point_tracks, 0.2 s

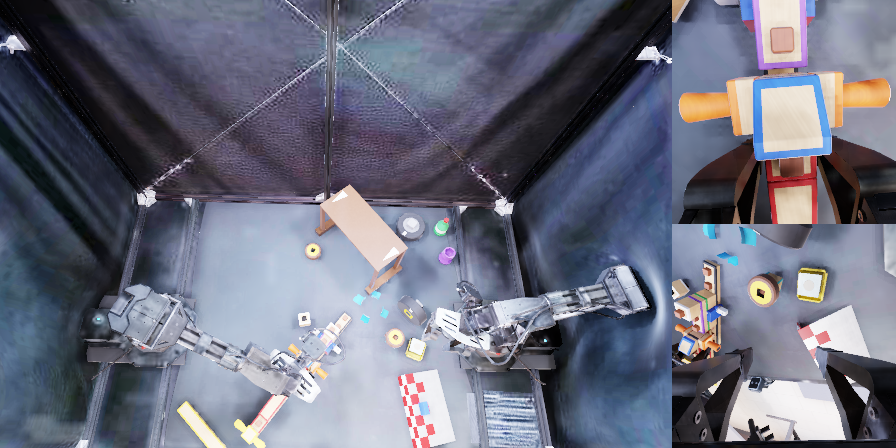R 246 292 1044, -44 47 77, 86 47 20, 57. L -97 396 1125, 13 24 96, 77 58 -25, 31. Camera 1245, 3 -42 -91
0: (468.4, 328.5, 0.952)
1: (422.8, 335.5, 1.036)
2: (448.0, 348.4, 1.052)
10: (288.9, 377.7, 1.010)
11: (306.9, 379.0, 1.119)
12: (292.6, 366.2, 1.132)

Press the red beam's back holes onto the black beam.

0: (468.5, 328.5, 0.952)
1: (422.8, 335.4, 1.036)
2: (448.2, 348.5, 1.052)
10: (290.1, 377.3, 1.016)
11: (305.9, 376.7, 1.127)
12: (295.3, 367.1, 1.136)
